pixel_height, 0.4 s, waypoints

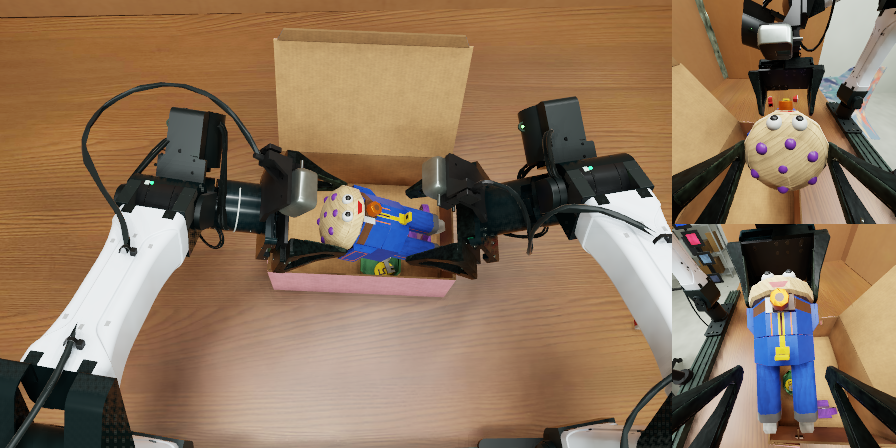R 99 694 258, -86 51 0, 5 9 100, 83. L 3 674 259, 96 27 -1, -1 -3 -100, 77. Camera 902, 0 94 35, 100 0 0

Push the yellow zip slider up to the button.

R428220224505502516501 L336219227500499500459
